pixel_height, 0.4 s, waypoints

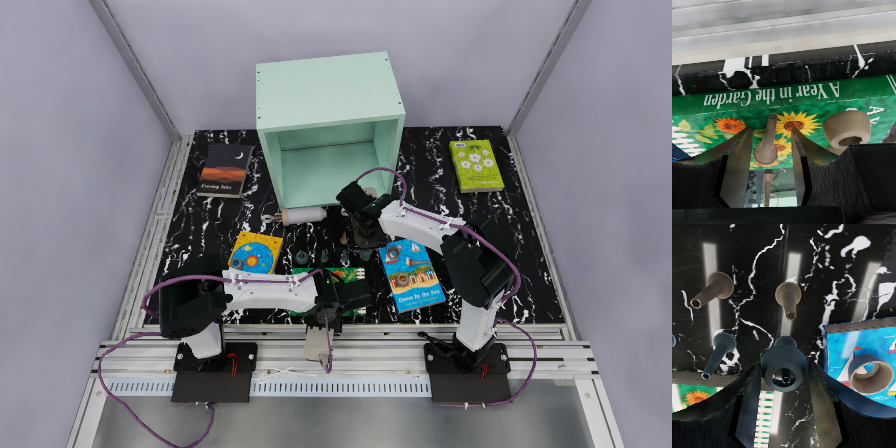R 60 902 460, -4 93 36, 99 0 12, 37. L -41 921 299, -1 100 8, -99 -1 11, 31. Camera 957, -2 86 51, 100 2 0

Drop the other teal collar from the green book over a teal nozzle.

R366252021499500499487 L329305036500500500499
